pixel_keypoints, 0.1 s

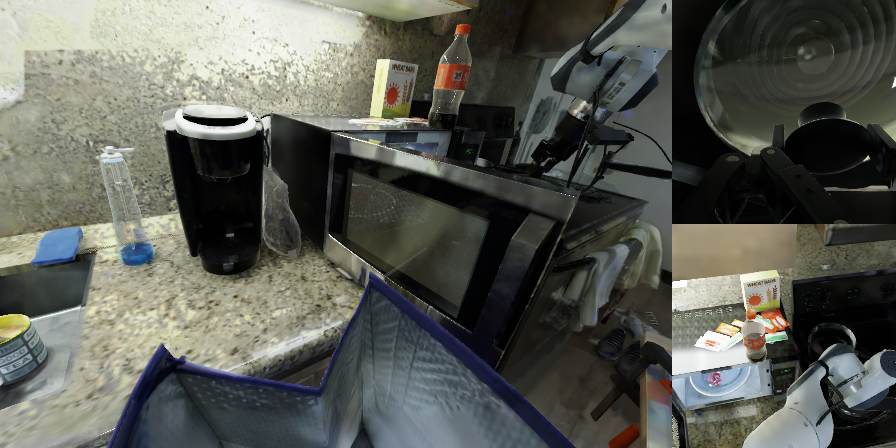R 612 -165 857, -19 67 72, -94 9 -33, 60. Camera 365, 7 -90 -43

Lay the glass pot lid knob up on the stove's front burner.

R727385516701435509692436523
